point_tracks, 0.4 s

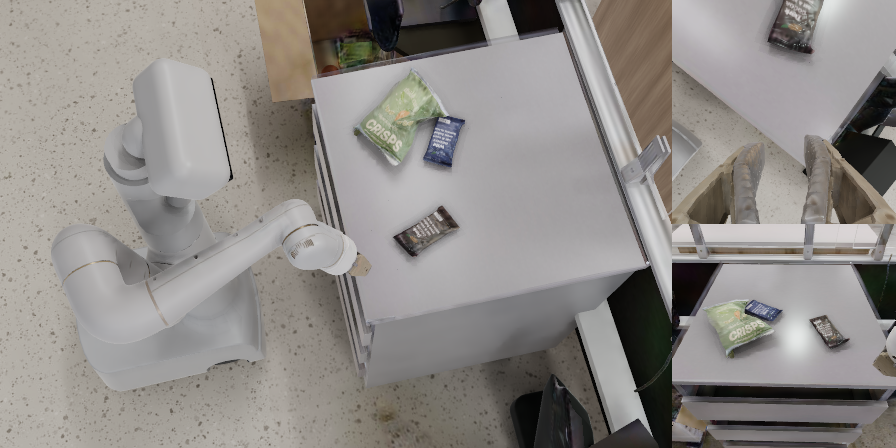R 44 83 1725, 42 24 88, 75 45 -48, 31. Camera 1769, 0 -33 -94
0: (332.9, 252.2, 1.620)
1: (348.1, 258.6, 1.737)
2: (366.9, 270.1, 1.713)

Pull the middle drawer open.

0: (311.4, 258.0, 1.668)
1: (336.0, 271.2, 1.774)
2: (341.3, 277.6, 1.763)
